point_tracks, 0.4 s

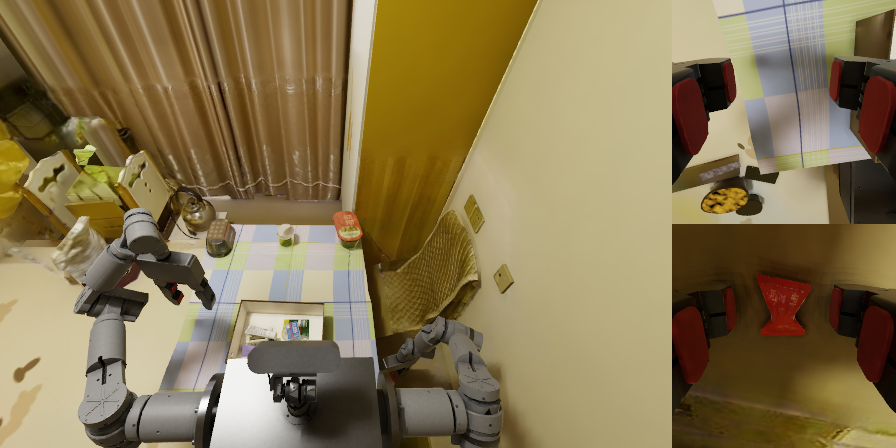R 282 785 1552, -3 64 77, 96 -20 20, 106. L -523 286 1097, -3 67 75, 98 15 -10, 106. Camera 1695, 3 -66 -75
0: (394.0, 368.0, 1.460)
1: (378.6, 377.9, 1.539)
2: (400.9, 370.6, 1.565)
10: (183.1, 284.6, 1.007)
11: (210.6, 304.4, 1.091)
12: (178.7, 298.3, 1.103)

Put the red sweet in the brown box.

0: (393.8, 368.3, 1.460)
1: (378.5, 378.3, 1.539)
2: (400.8, 371.1, 1.564)
10: (183.1, 284.7, 1.008)
11: (210.7, 304.5, 1.091)
12: (178.7, 298.4, 1.103)
